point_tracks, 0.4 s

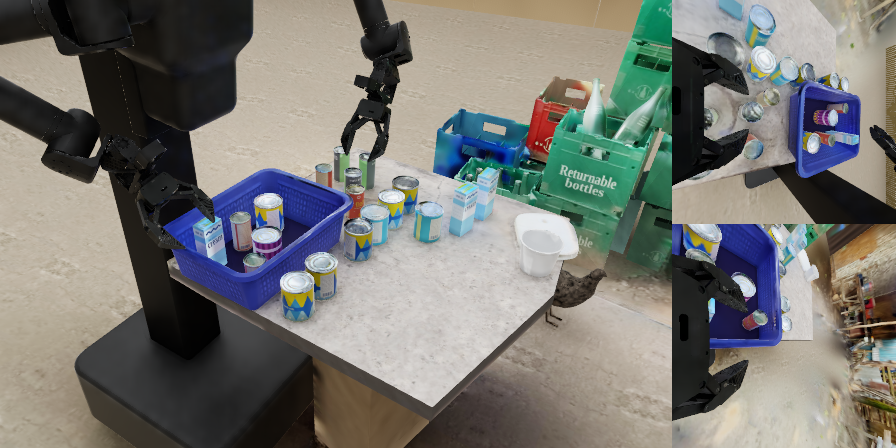R -281 35 1200, 70 71 7, -54 59 -60, 90. L 59 -178 1558, -33 94 5, -83 -31 45, 69. Camera 865, 0 -82 -57
0: (163.9, 200.5, 1.191)
1: (221.4, 225.3, 1.233)
2: (186.5, 256.7, 1.166)
10: (371.6, 118.7, 1.551)
11: (343.9, 155.8, 1.578)
12: (371.2, 164.2, 1.538)

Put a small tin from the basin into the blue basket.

0: (158.3, 200.1, 1.191)
1: (215.4, 226.6, 1.232)
2: (178.6, 257.2, 1.167)
10: (371.7, 118.6, 1.551)
11: (343.9, 155.7, 1.578)
12: (371.3, 164.2, 1.537)
